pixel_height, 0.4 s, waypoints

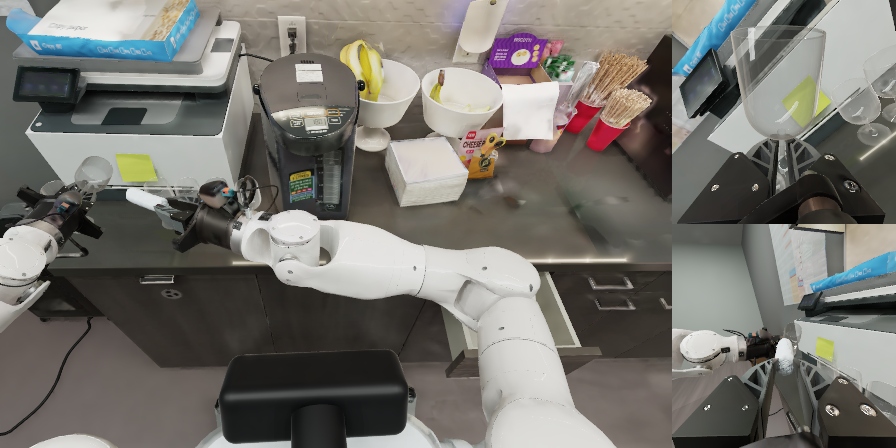R -283 506 428, -92 9 39, 40 20 90, 13. L -496 587 534, -2 27 96, 73 66 -17, 7. Camera 756, 3 79 62, 100 -4 0

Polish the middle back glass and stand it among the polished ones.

R162205250500500500487 L081186206505520556493
